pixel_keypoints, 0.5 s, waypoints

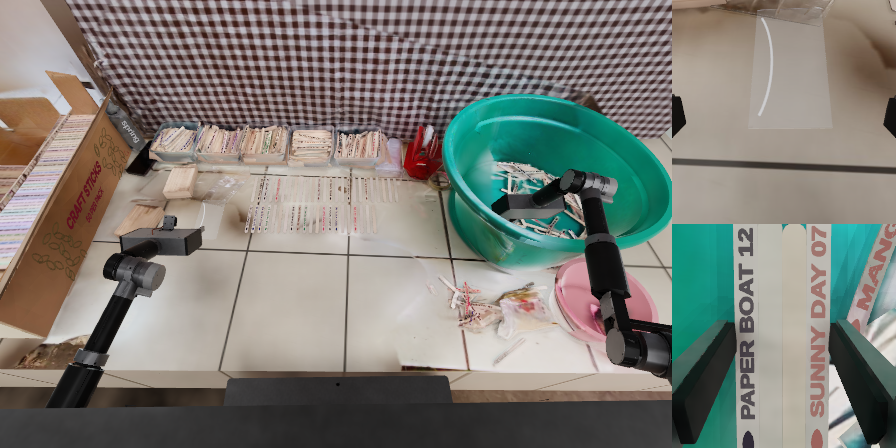R 521 -13 986, 1 28 96, 100 -1 -1, 37. L -419 14 890, -1 -23 97, 100 2 2, 82. Base. Camera 855, -1 -56 -83

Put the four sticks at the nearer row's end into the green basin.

R688479509656498508677498508 L329526500 B500500500
